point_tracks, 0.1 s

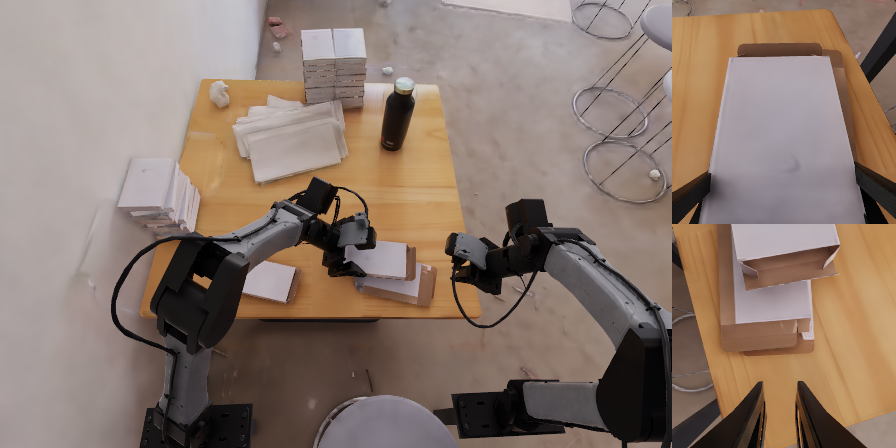R 265 108 788, -51 29 81, 29 -83 48, 23. L 60 74 834, 74 41 53, -11 85 -52, 86. Camera 818, 1 -49 -87
0: (506.5, 262.0, 0.691)
1: (456.2, 282.1, 0.778)
2: (458.6, 264.5, 0.798)
10: (322.6, 235.3, 0.771)
11: (360.5, 277.0, 0.807)
12: (363.6, 236.2, 0.862)

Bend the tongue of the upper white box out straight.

0: (506.4, 262.0, 0.691)
1: (456.1, 282.0, 0.778)
2: (458.5, 264.7, 0.798)
10: (335.0, 238.5, 0.784)
11: (368.6, 282.8, 0.816)
12: (375.9, 243.3, 0.869)
